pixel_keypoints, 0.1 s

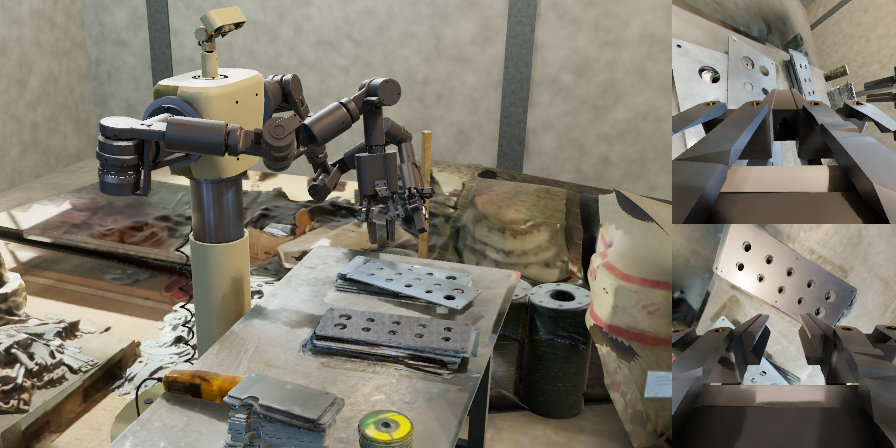R 109 30 1800, 8 98 20, -97 13 -22, 31. L 234 7 2085, 9 78 -62, -45 -53 -72, 0. Camera 900, 0 -94 -34

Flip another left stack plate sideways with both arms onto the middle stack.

R541447500557519500533523499 L585473485587524487590530488
